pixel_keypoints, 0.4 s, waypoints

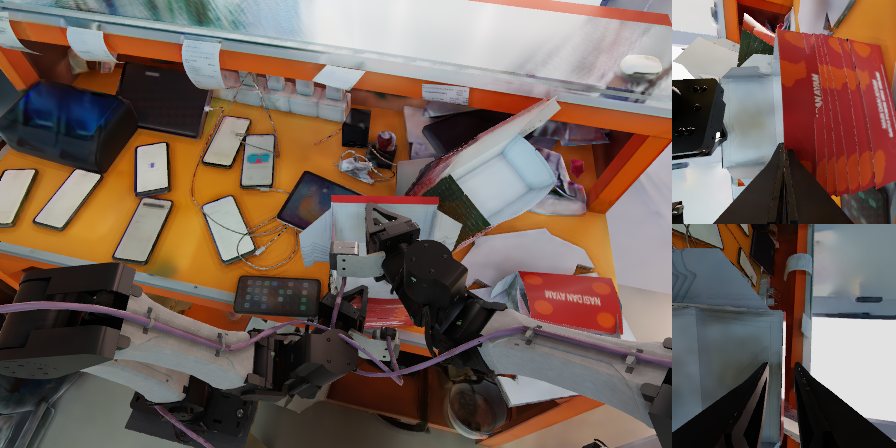R 58 -12 683, -37 -69 63, -2 -67 -74, 26. L 42 115 712, 49 -55 68, -7 75 66, 0. Camera 812, 0 -56 -83

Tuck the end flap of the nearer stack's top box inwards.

R573554509539485510540453504 L489682500
